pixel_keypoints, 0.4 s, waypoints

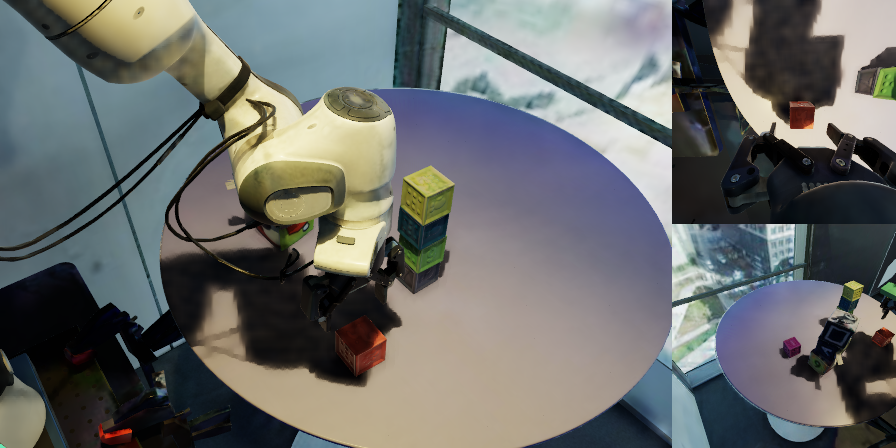R 24 124 885, 0 72 69, 84 -37 39, 88. Camera 807, 0 -72 -69

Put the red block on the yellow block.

R529598563495703557554653557
